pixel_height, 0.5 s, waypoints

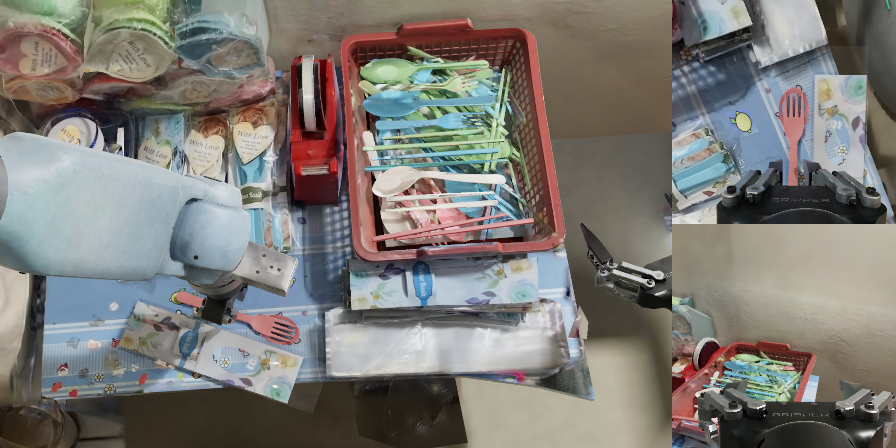R 308 835 321, -33 36 87, 94 1 35, 99. L -127 1035 265, 1 100 0, -33 0 -95, 23. Camera 1078, 0 94 34, 100 0 0

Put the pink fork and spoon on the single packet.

R568205206452472474466 L238314014500500500499
